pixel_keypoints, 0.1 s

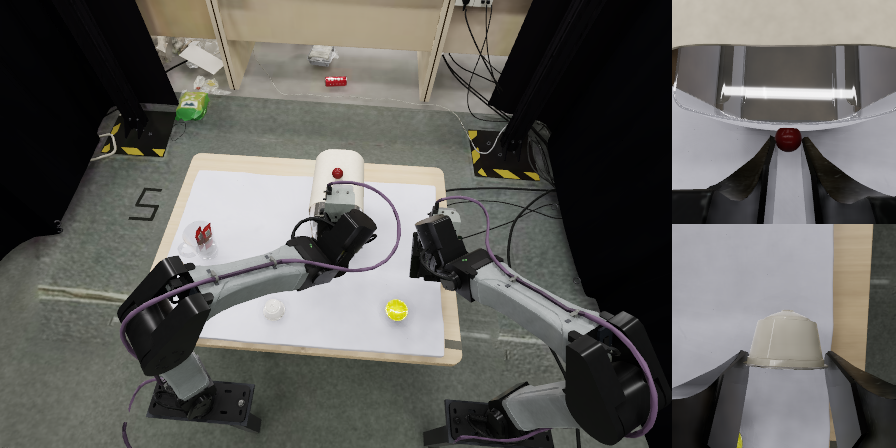R 218 100 880, 6 -10 99, 100 8 -5, 52. L -1 21 866, 3 -44 90, 100 5 -1, 17. Camera 880, 1 -54 -84

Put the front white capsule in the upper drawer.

R603581500582560500602563501 L498554500506514500493513500
